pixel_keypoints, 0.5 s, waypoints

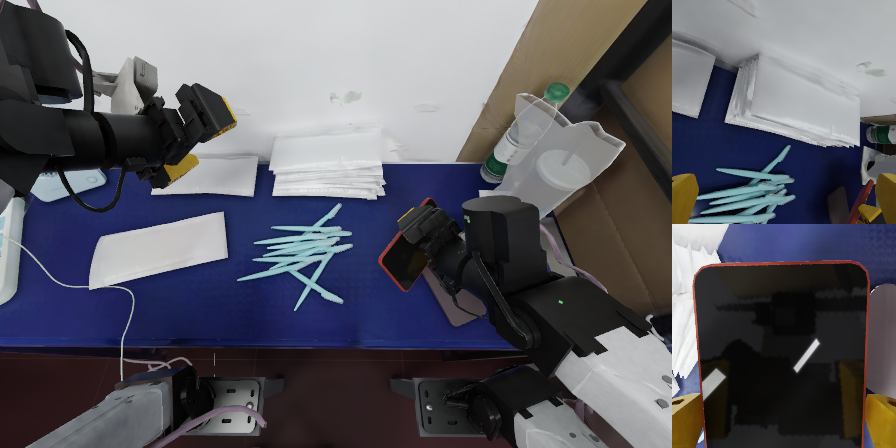R 153 30 492, -21 -23 95, 62 72 31, 84. L -184 -118 403, 43 -25 87, 76 -41 -50, 94. Camera 540, 0 -46 -89

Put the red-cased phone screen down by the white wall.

R611549529542466418547527475 L337445640432370484424461544
